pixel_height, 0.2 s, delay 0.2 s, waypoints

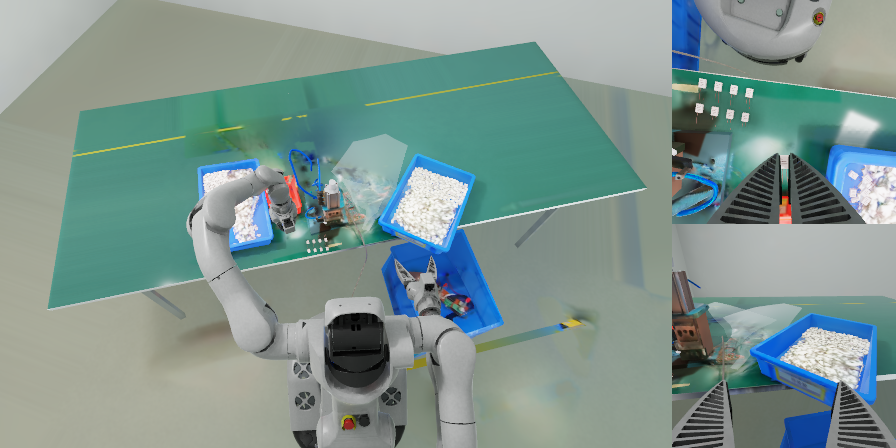R 277 1245 534, -6 38 92, 100 -2 7, 119. L -203 1317 706, -1 100 4, -94 0 -35, 8. Camera 1417, 0 87 48, 100 1 0

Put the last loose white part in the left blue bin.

R413261172500500500499 L260227115509504505496
